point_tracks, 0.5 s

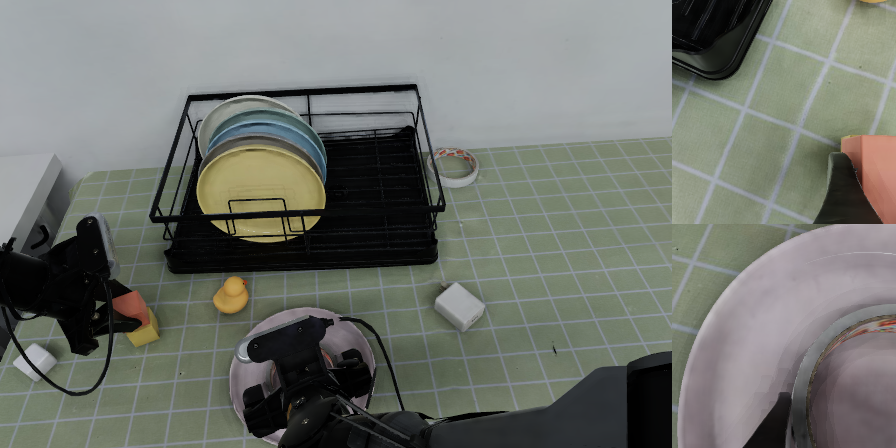R -40 190 597, -19 5 98, 93 -30 20, 91. L -274 113 631, 46 38 81, 41 71 -57, 36. Camera 599, -4 -66 -75
0: (318.8, 408.7, 0.480)
1: (260.6, 393.8, 0.586)
2: (345.6, 361.5, 0.608)
10: (39.1, 285.4, 0.535)
11: (130.1, 328.7, 0.615)
12: (122.9, 293.7, 0.647)

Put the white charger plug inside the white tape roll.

0: (319.1, 401.4, 0.469)
1: (256.5, 388.4, 0.575)
2: (350.0, 353.2, 0.598)
10: (2.1, 267.9, 0.486)
11: (109.7, 317.8, 0.567)
12: (89.7, 272.4, 0.608)
